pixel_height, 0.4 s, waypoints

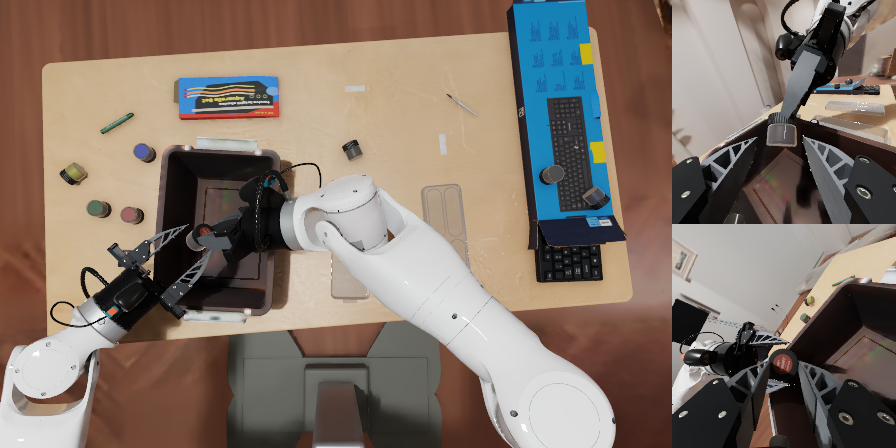R -192 675 36, -90 43 -7, 31 75 59, 31. L -221 689 31, 67 26 69, 66 22 -72, 51. Camera 875, 1 100 9, 100 -1 0

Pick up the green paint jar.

R277215200517505472469 L147246183489485501503
